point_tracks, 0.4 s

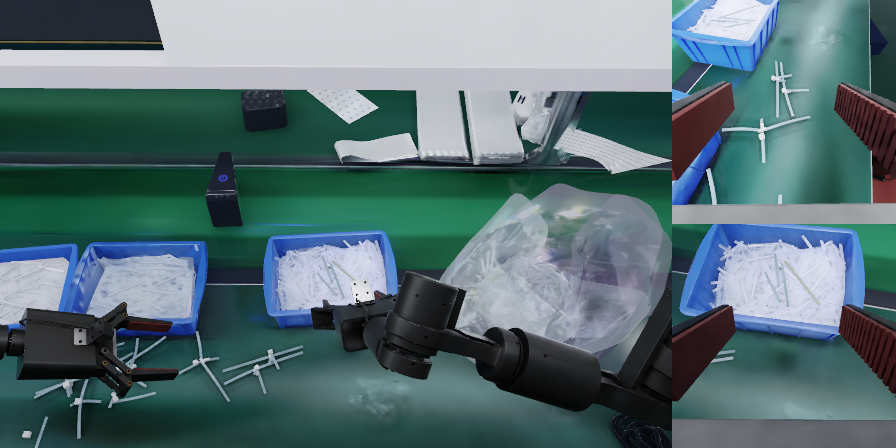R 26 133 958, -13 -4 99, 98 -15 13, 82. L -267 204 907, 79 18 59, 29 74 -61, 79. Camera 973, -1 -63 -78
0: (364.1, 315.9, 0.839)
1: (322.0, 306.7, 0.951)
2: (380.1, 296.5, 0.964)
10: (94.1, 346.4, 0.837)
11: (174.7, 377.8, 0.877)
12: (168.1, 324.0, 0.937)

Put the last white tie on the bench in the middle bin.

0: (365.6, 326.4, 0.825)
1: (323.2, 311.7, 0.938)
2: (383.8, 302.5, 0.949)
10: (94.2, 346.3, 0.837)
11: (174.9, 378.2, 0.877)
12: (168.1, 323.5, 0.938)
